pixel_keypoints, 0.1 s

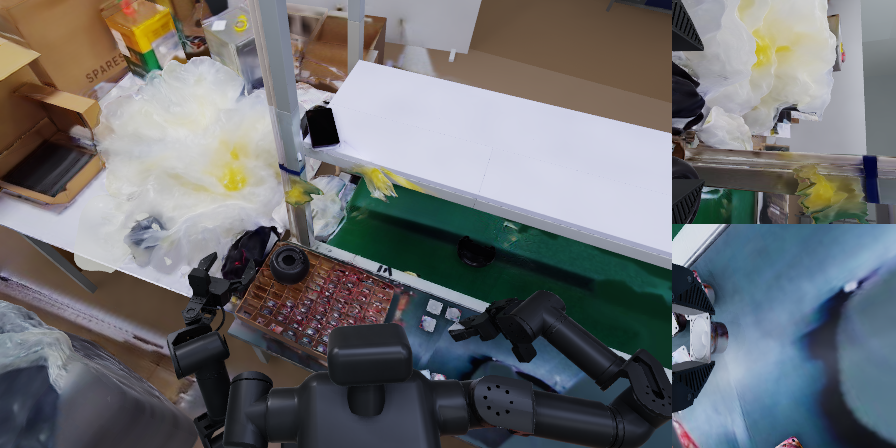R 381 329 1271, -33 32 89, -76 46 -45, 44. L -299 92 1223, 22 -63 75, 97 19 -12, 108. Camera 1299, -2 -57 -82

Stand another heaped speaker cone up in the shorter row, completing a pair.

R646657508621651504614669506
